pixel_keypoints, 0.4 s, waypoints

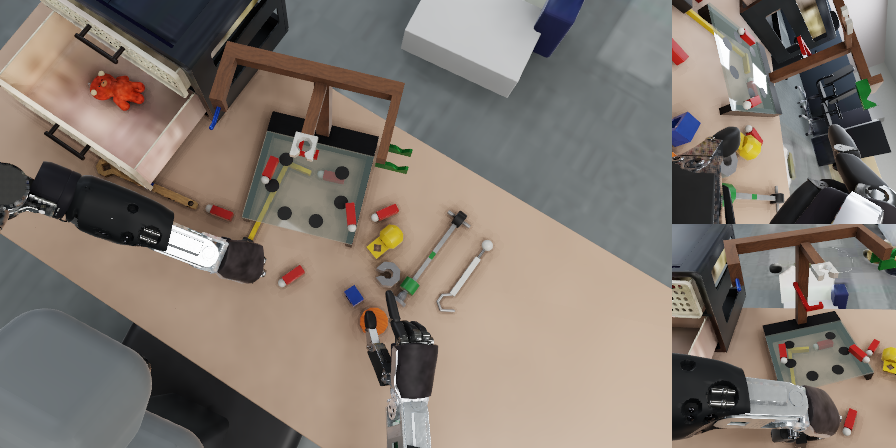R 67 127 948, -27 -87 41, 36 -48 -80, 69, tips 22 -3 163, 10 80 151, -2 34 79, -16 33 80, -26 24 71. L -177 74 1094, -1 3 100, 91 42 0, 19, tips -23 27 160, -10 55 147, 2 34 81, 17 32 80, 27 23 72. Camera 1097, 1 -23 -97

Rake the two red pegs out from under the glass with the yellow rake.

R568735500532638501556605497t500501500i500499500 L399531509416534507407526508t500500500i500500500
